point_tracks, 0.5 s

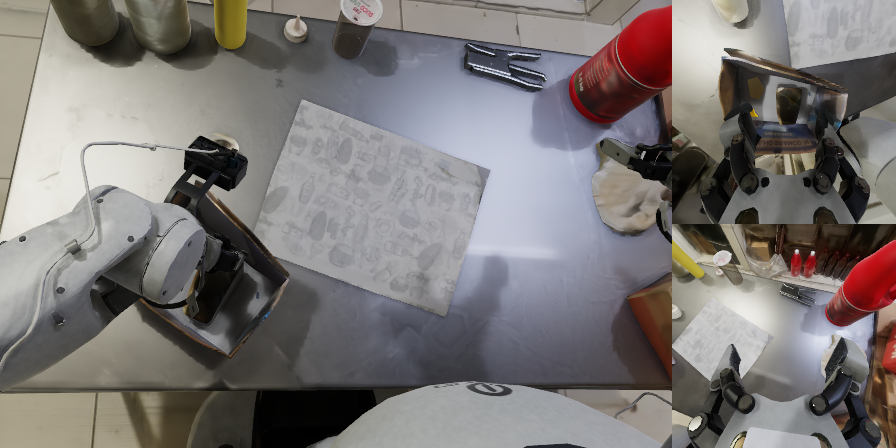R 420 -126 743, -35 -61 71, 94 -21 28, 120. L -168 28 714, 4 4 100, 90 42 -5, 79. Camera 867, 19 -26 -94
0: (709.5, 181.2, 0.658)
1: (596.6, 142.0, 0.723)
2: (674.6, 125.8, 0.763)
10: (181.4, 244.9, 0.594)
11: (243.7, 260.8, 0.711)
12: (177.6, 229.2, 0.716)

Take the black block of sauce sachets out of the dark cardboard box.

10: (181.2, 258.9, 0.589)
11: (244.0, 272.8, 0.706)
12: (177.5, 240.9, 0.711)
